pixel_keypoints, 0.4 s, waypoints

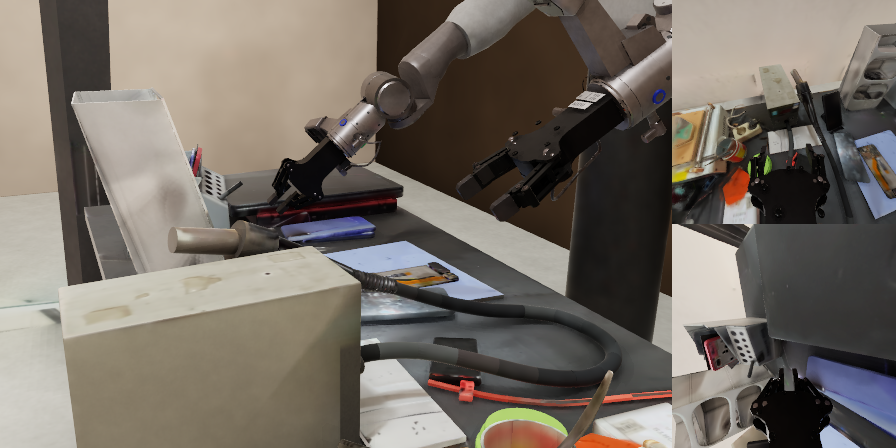R -97 -34 1187, -72 70 3, 65 65 39, 14. L 139 -26 649, -80 60 0, -21 -27 94, 70. Camera 384, 0 -95 -30

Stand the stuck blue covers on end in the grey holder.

R490410503434477503445493502
